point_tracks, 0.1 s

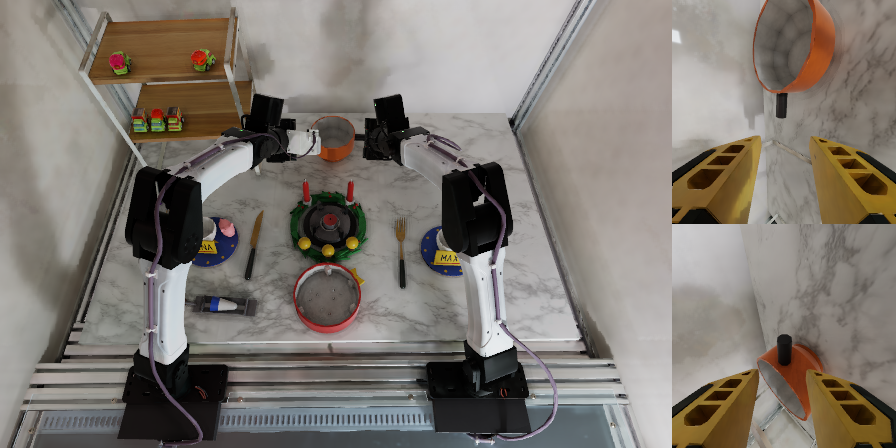R 87 -229 1004, -24 -26 93, -4 97 26, 43. L -112 -217 964, 27 -25 93, 0 96 26, 43. Camera 850, 1 -50 -86
0: (385.2, 140.2, 0.891)
1: (369.5, 125.7, 0.995)
2: (368.0, 149.9, 1.012)
10: (272.0, 141.8, 0.853)
11: (292.5, 151.9, 0.973)
12: (291.8, 126.7, 0.956)

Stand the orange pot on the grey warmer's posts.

0: (385.2, 140.2, 0.891)
1: (369.5, 125.6, 0.995)
2: (368.0, 150.0, 1.012)
10: (271.1, 140.9, 0.859)
11: (290.6, 151.7, 0.980)
12: (290.0, 126.3, 0.963)
